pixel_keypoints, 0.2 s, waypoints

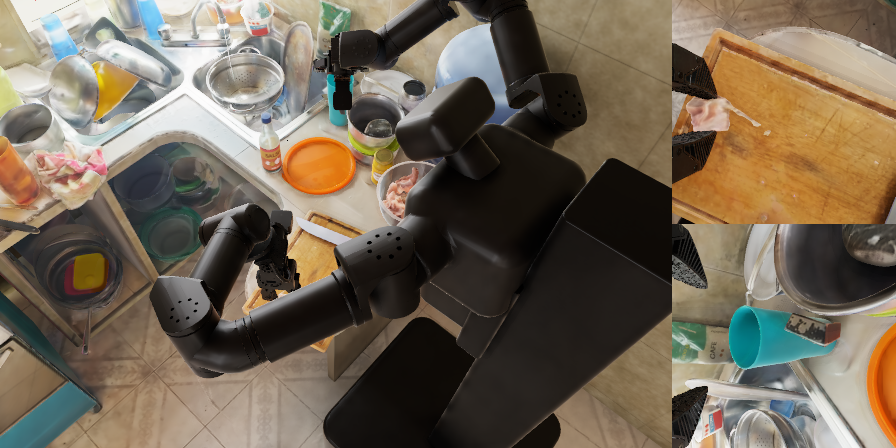R 13 -440 1528, -1 -15 99, -100 1 -1, 90. L -125 182 1281, 1 53 85, 100 7 -6, 29. Camera 1222, 0 -57 -82

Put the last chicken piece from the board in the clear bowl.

R505261500524270500485271500 L473532503484559510476556510
